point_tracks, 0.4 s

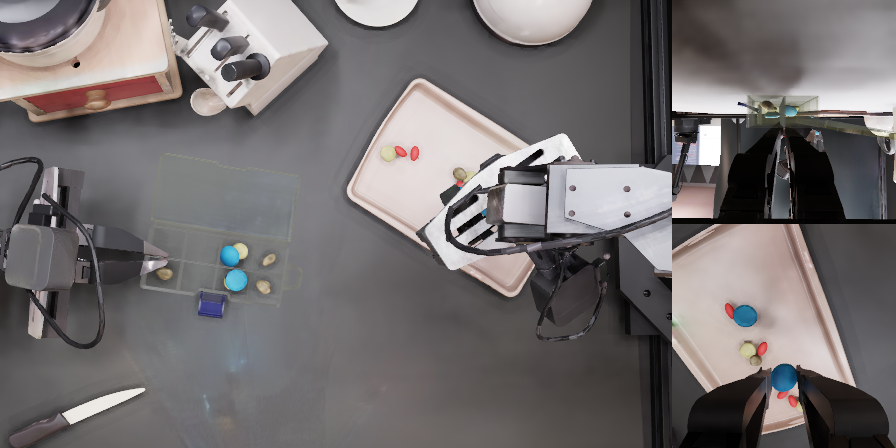R 124 -25 662, -12 2 99, -82 57 -12, 17. L -174 32 648, 84 11 53, 9 -99 6, 0. Camera 702, 12 -4 -99
0: (508.3, 190.1, 0.543)
1: (477.1, 188.4, 0.664)
2: (447.0, 209.6, 0.660)
10: (20.4, 246.1, 0.584)
11: (157.1, 246.7, 0.649)
12: (154.9, 267.7, 0.648)

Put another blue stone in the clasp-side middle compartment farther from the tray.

0: (383.4, 258.2, 0.525)
1: (360.4, 232.8, 0.643)
2: (342.8, 244.0, 0.641)
10: (13.4, 245.5, 0.588)
11: (148.1, 245.7, 0.658)
12: (146.1, 266.1, 0.656)
